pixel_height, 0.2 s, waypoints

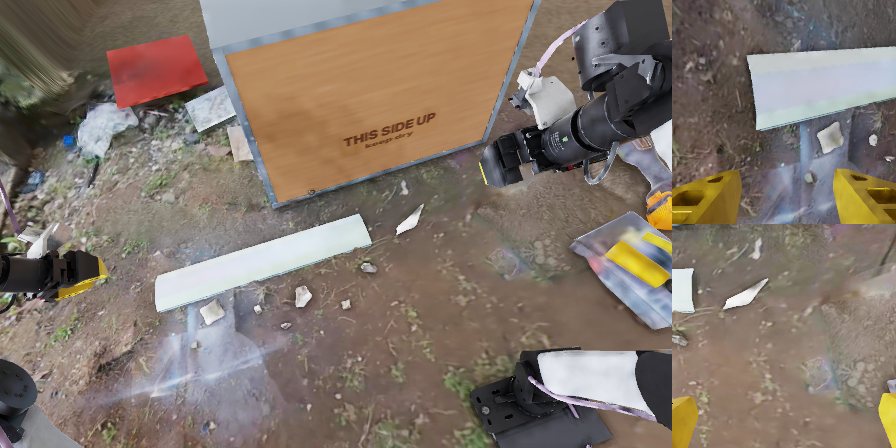R 249 388 358, -13 87 47, 96 0 27, 94. L -521 541 272, 38 86 33, 86 -46 20, 47. Camera 708, -8 82 56, 100 9 0

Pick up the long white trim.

L106275138501503490499
